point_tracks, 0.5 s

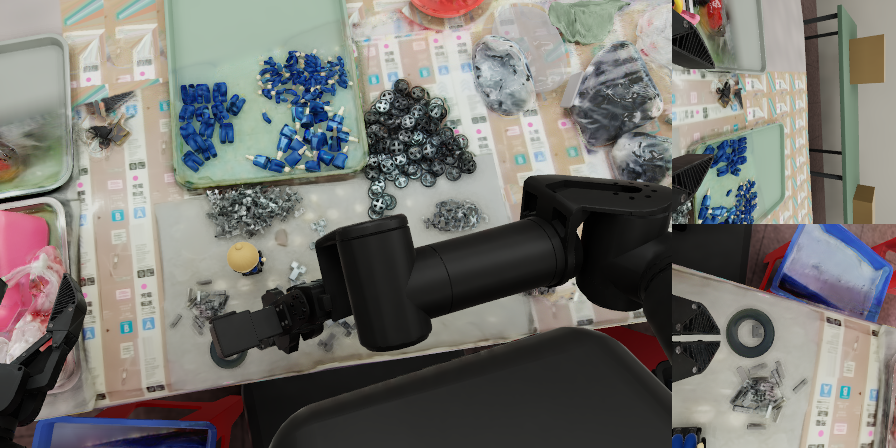R -122 162 783, -47 36 81, -34 -92 20, 7. L -345 63 585, -2 -82 57, 100 -2 0, 78. Camera 853, 0 -22 -97
0: (287.4, 312.6, 0.686)
1: (259.3, 337.9, 0.780)
2: (253.9, 321.3, 0.786)
10: (-1.8, 383.7, 0.517)
11: (78.1, 278.2, 0.585)
12: (-7.1, 280.1, 0.585)

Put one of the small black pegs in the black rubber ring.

0: (259.0, 327.4, 0.695)
1: (234.1, 349.0, 0.790)
2: (230.1, 336.7, 0.794)
10: (-2.1, 383.7, 0.517)
11: (78.3, 278.2, 0.585)
12: (-7.5, 280.1, 0.585)
